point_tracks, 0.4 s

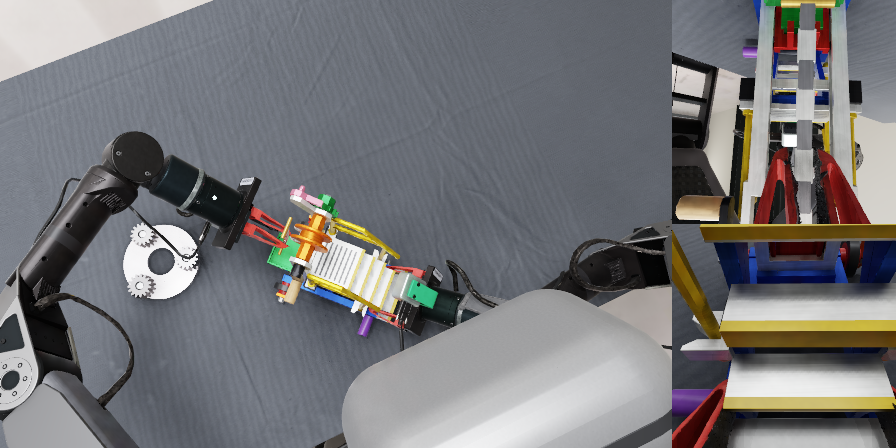R 86 116 872, -80 -19 57, 37 -90 22, 71. L -84 18 753, 75 43 51, 37 -90 22, 9. Camera 923, 0 -23 -97
0: (450.4, 311.2, 0.804)
1: (376.5, 315.8, 0.862)
2: (395.2, 266.6, 0.883)
10: (209.3, 199.8, 0.692)
11: (283.7, 227.1, 0.756)
12: (276.0, 245.1, 0.750)

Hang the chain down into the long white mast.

0: (450.6, 311.3, 0.804)
1: (380.9, 304.8, 0.867)
2: (391.3, 277.4, 0.878)
10: (213.4, 201.9, 0.697)
11: (285.8, 231.9, 0.760)
12: (280.5, 244.0, 0.755)
